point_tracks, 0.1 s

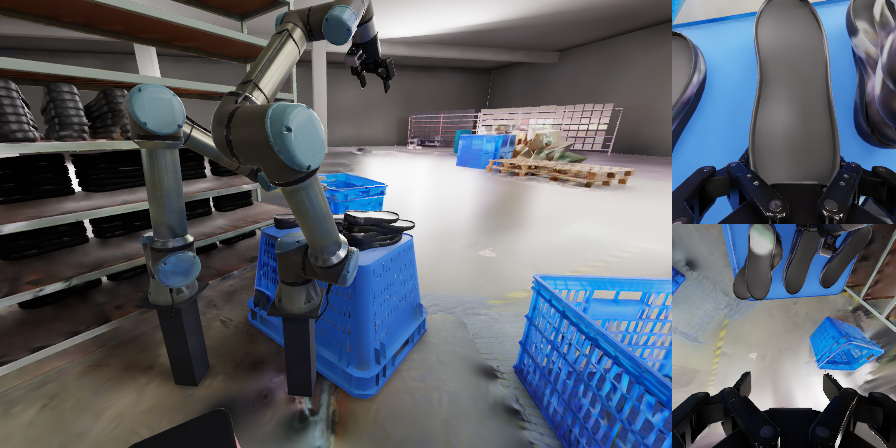R 133 -456 931, 30 48 82, -77 -38 50, 88. L -75 13 1156, 25 84 47, 60 25 -76, 87. Camera 920, -1 -95 -32
0: (368.2, 52.9, 0.833)
1: (389.6, 90.4, 0.904)
2: (362.4, 86.1, 0.959)
10: (309.7, 201.6, 1.099)
11: (325.5, 230.4, 1.115)
12: (311.2, 223.8, 1.196)

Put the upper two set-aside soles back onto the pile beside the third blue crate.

0: (368.3, 52.8, 0.832)
1: (389.6, 90.4, 0.904)
2: (362.4, 86.1, 0.958)
10: (314.8, 201.3, 1.112)
11: (330.4, 229.8, 1.128)
12: (315.9, 223.3, 1.210)
